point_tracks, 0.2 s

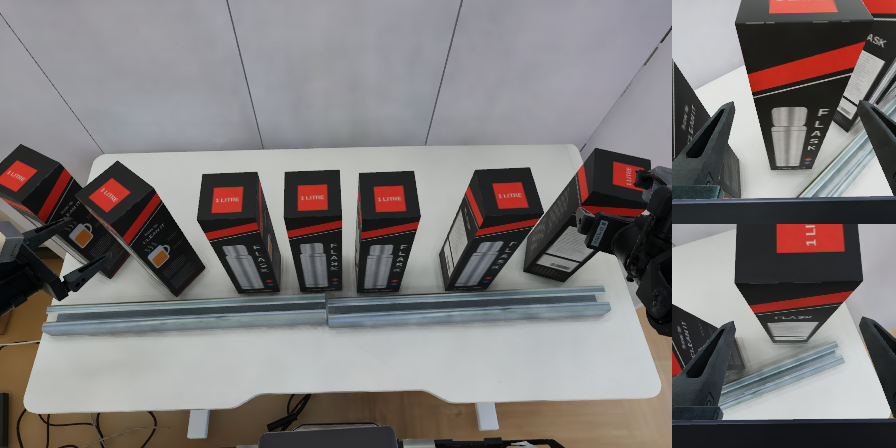R 418 -5 679, 25 -36 90, 95 25 -17, 96. L -395 27 712, 60 -54 59, 79 54 -31, 96. Camera 891, -1 -49 -87
0: (645.9, 254.4, 0.571)
1: (576.1, 211.2, 0.689)
2: (658.7, 230.3, 0.669)
10: (4.2, 289.4, 0.641)
11: (106.8, 262.2, 0.694)
12: (60.8, 221.4, 0.730)

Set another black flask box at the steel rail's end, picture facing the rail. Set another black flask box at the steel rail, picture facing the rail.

0: (646.2, 251.6, 0.574)
1: (576.0, 209.5, 0.692)
2: (658.4, 228.6, 0.672)
10: (8.8, 287.7, 0.643)
11: (110.7, 260.6, 0.696)
12: (64.5, 220.0, 0.732)
